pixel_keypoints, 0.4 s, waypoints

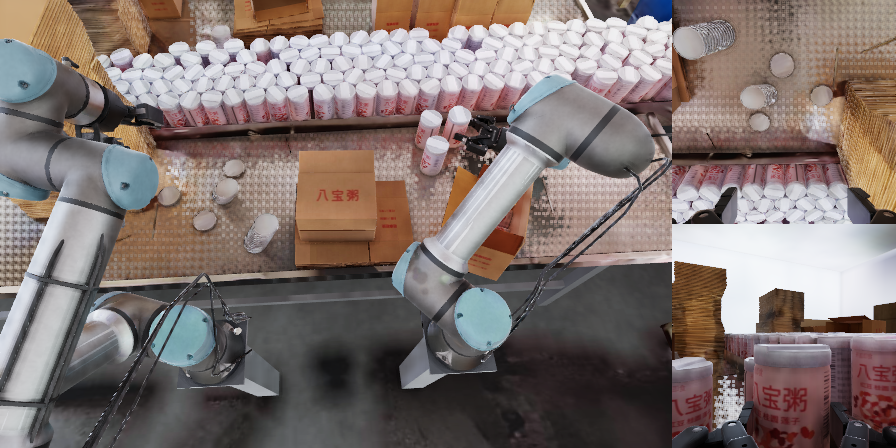R 379 -294 1210, -93 -33 19, 38 -82 43, 64. L -400 -197 788, -2 -3 100, -100 5 -2, 88. Camera 1020, -2 -47 -88

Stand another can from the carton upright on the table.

R659378510619369517622354503 L267331500273355500329352500
